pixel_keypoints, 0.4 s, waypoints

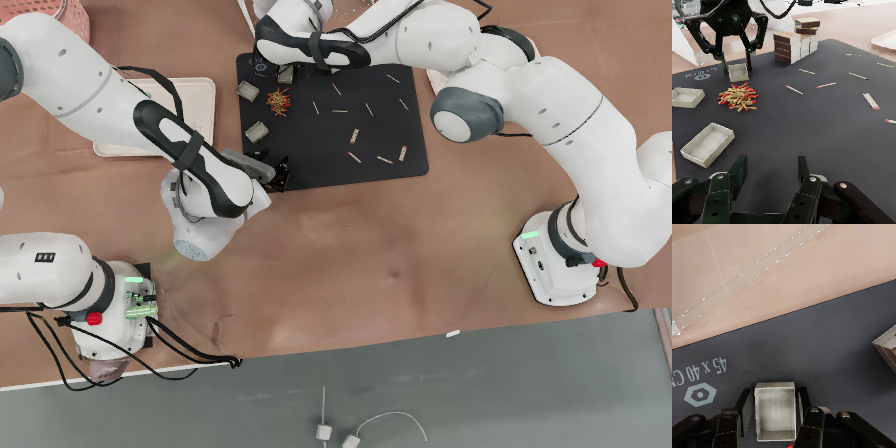R -130 -414 1160, 1 24 97, 99 14 -5, 46. L -150 -166 1082, 37 -63 68, 90 41 -11, 50. Camera 1040, -1 -25 -97

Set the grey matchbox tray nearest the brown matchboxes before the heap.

R445223500441266499460269500 L416441500453409500426391500
